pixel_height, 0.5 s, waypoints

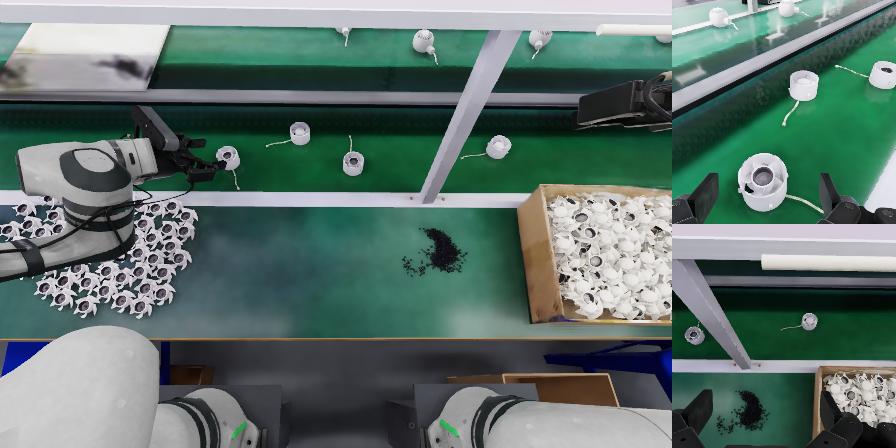R 330 304 278, 0 86 52, 100 1 -2, 89. L -273 662 492, 62 57 54, 67 -2 -74, 84. Camera 720, 2 90 43, 100 -2 0

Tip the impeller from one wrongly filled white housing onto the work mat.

L217154047502500501501
